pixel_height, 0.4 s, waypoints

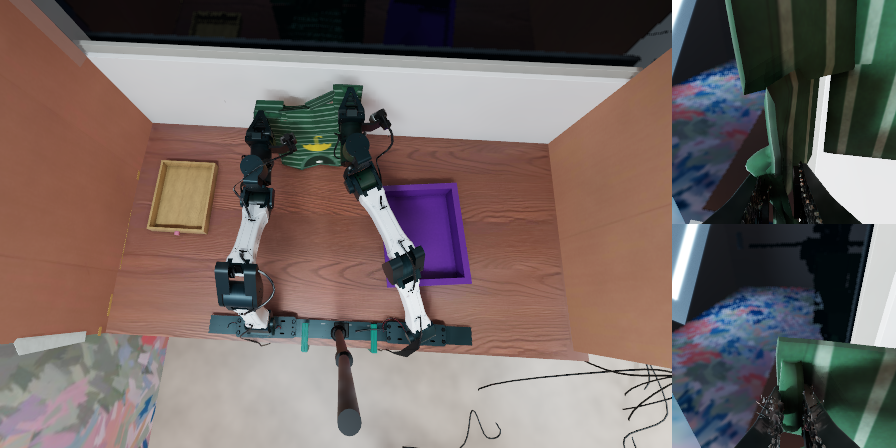R 38 721 551, -1 -21 98, -1 98 21, 11. L -209 777 518, 0 -17 98, 0 98 17, 12. Camera 1164, 0 97 26, 100 0 0

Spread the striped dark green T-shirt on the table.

R353089441506497497489 L265111392505501499488
